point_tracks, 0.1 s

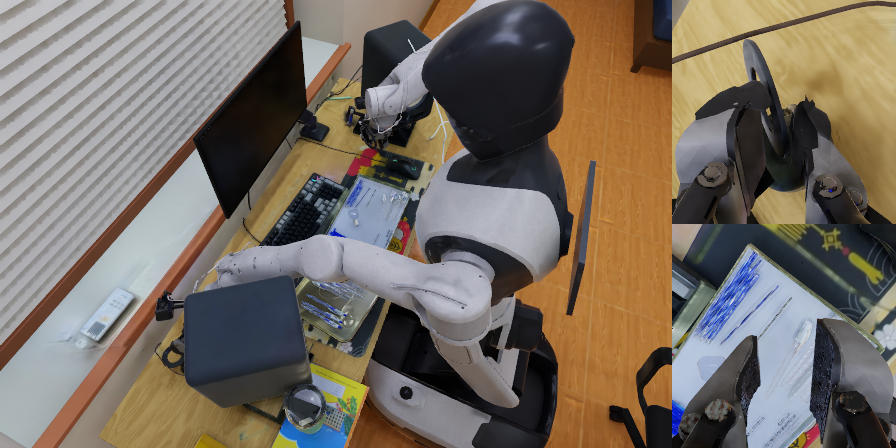R 127 -263 1287, -3 26 97, 97 -21 9, 25. L -418 332 1052, -60 79 7, -33 -33 88, 10. Camera 1132, -1 -56 -83
0: (379.9, 125.4, 1.171)
1: (368.0, 145.0, 1.285)
2: (381.5, 142.4, 1.289)
10: (205.7, 313.2, 1.044)
11: (179.6, 344.8, 1.065)
12: (179.5, 351.6, 1.039)

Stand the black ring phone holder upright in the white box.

0: (380.0, 125.5, 1.171)
1: (367.9, 145.2, 1.285)
2: (381.6, 142.4, 1.289)
10: (205.7, 313.3, 1.044)
11: (179.6, 345.2, 1.064)
12: (179.5, 351.2, 1.040)
